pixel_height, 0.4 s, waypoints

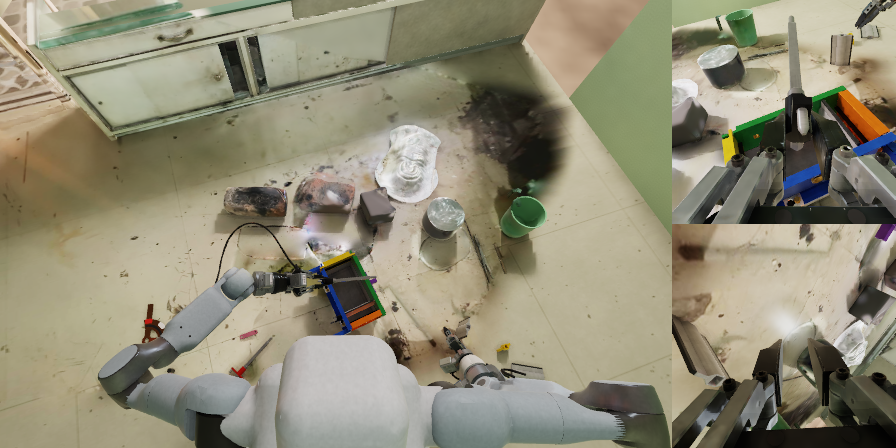R 407 1319 182, -13 71 69, -64 -60 49, 21. L -10 1210 327, 91 39 14, 9 15 -98, 19. Camera 1509, 2 91 41, 100 -2 0

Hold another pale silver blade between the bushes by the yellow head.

R462337169497482449500 L327281299500500500481
